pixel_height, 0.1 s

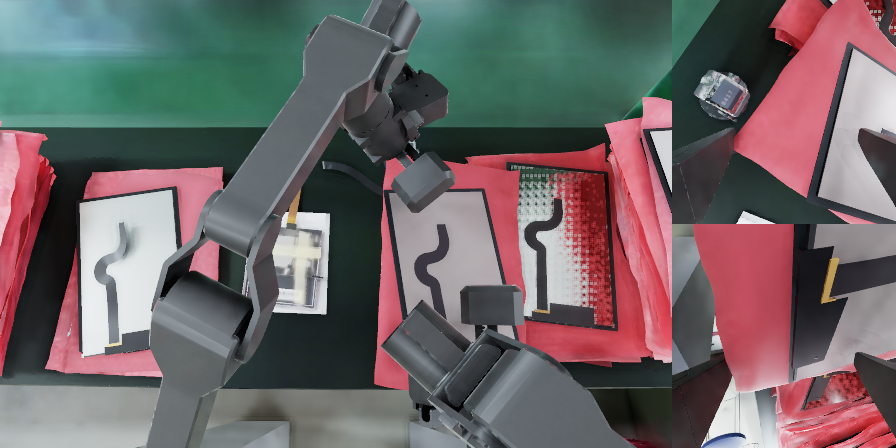R 189 591 39, 32 91 27, -3 -28 96, 86. L 93 577 279, 44 90 -6, 47 -29 -83, 86. Camera 680, 0 94 33, 100 0 0

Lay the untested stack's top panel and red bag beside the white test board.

R486360090501501501500 L399175101498504502500
